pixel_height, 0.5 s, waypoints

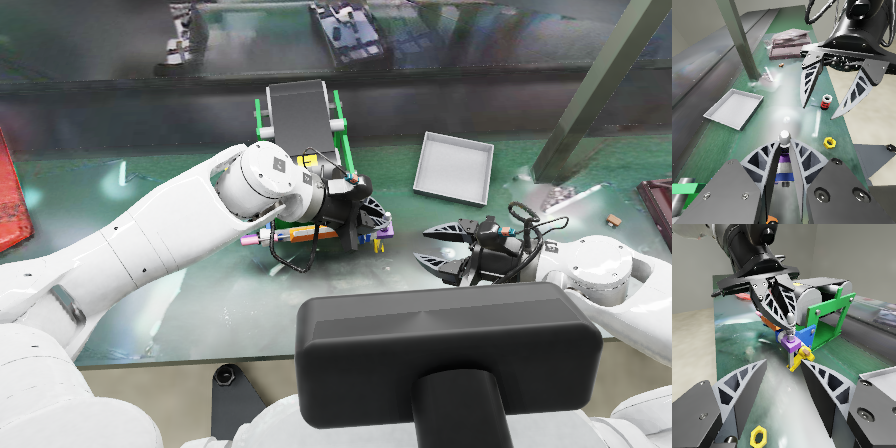R 157 702 360, -82 40 41, 45 0 90, 43. L 80 689 407, 74 65 16, 14 9 -99, 16. Camera 872, 0 87 50, 100 0 0

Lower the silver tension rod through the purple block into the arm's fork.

R429248170500500500501 L382222177500500500484
